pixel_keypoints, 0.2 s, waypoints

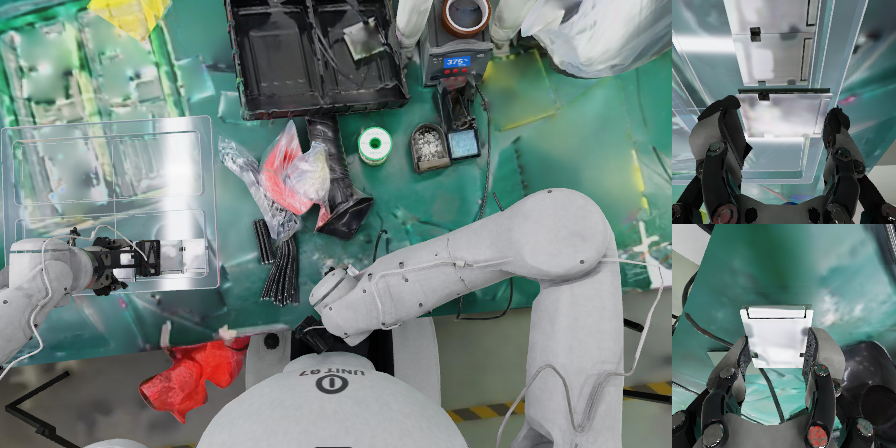R 22 128 924, 2 3 100, -71 -70 3, 51. L -443 84 916, 2 3 100, 4 100 -3, 70. Camera 977, -2 -3 -100

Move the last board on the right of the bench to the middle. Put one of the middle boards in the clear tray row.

R510603499515600500505584498 L246565502280576503280540501
